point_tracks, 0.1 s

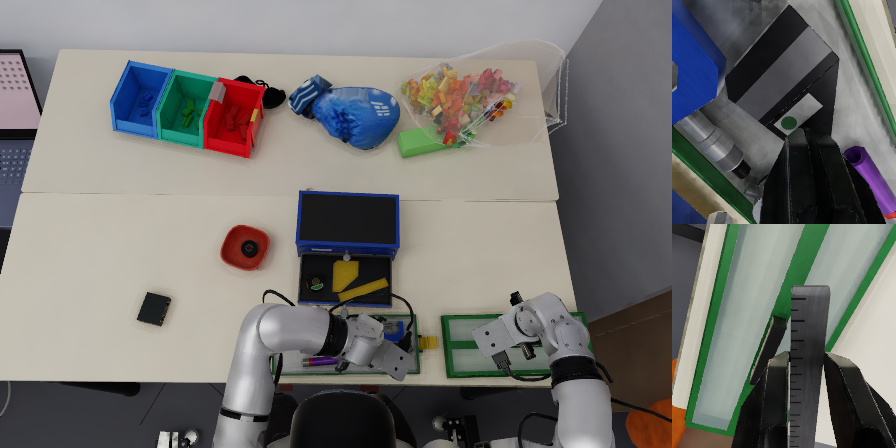R 309 193 910, -2 36 93, -39 -86 32, 16. L 43 240 965, -1 37 93, -50 80 -33, 0. Camera 1018, 2 -37 -93
0: (533.8, 319.7, 0.798)
1: (513.1, 341.2, 0.904)
2: (503.3, 322.6, 0.916)
10: (362.8, 340.0, 0.854)
11: (356.3, 354.9, 0.962)
12: (361.4, 345.6, 0.969)

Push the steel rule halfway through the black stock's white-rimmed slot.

0: (533.8, 319.7, 0.798)
1: (510.9, 337.0, 0.907)
2: (505.4, 326.6, 0.913)
10: (360.8, 339.7, 0.856)
11: (354.6, 354.3, 0.964)
12: (359.7, 345.1, 0.970)
